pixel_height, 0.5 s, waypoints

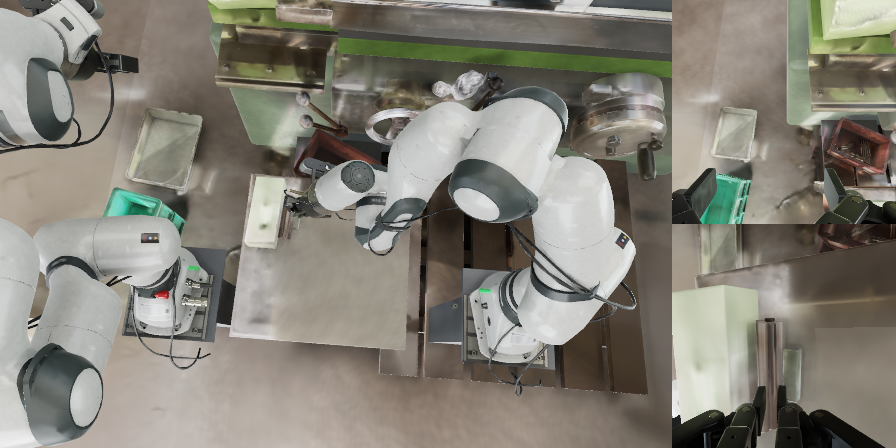R -90 1171 341, -41 91 5, 90 42 -13, 14. L -434 779 528, 4 88 48, 100 0 -8, 89. Camera 1242, 1 97 26, 100 -1 0

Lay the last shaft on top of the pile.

R340216101498499477501 L112066463500500500501
